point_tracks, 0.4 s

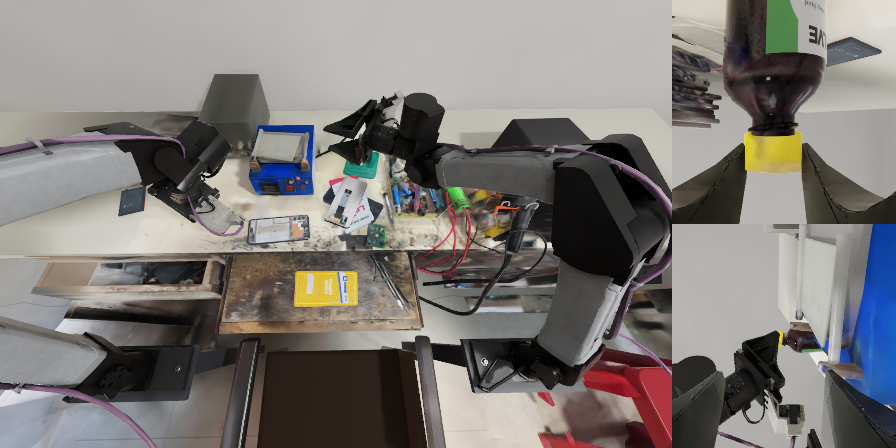R -8 -202 523, -86 -40 32, 15 41 90, 56. L -370 -81 514, -50 9 86, -52 77 -37, 29. Camera 633, 1 -45 -89
0: (380.2, 152.3, 0.484)
1: (329.8, 124.0, 0.489)
2: (335.1, 148.8, 0.557)
10: (166.3, 174.0, 0.411)
11: (166.0, 196.5, 0.505)
12: (182.8, 181.2, 0.524)

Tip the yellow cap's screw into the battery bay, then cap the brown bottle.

0: (380.1, 152.4, 0.483)
1: (329.7, 123.9, 0.488)
2: (335.1, 148.9, 0.557)
10: (172.9, 178.8, 0.425)
11: (175.3, 195.9, 0.524)
12: (182.0, 189.9, 0.532)
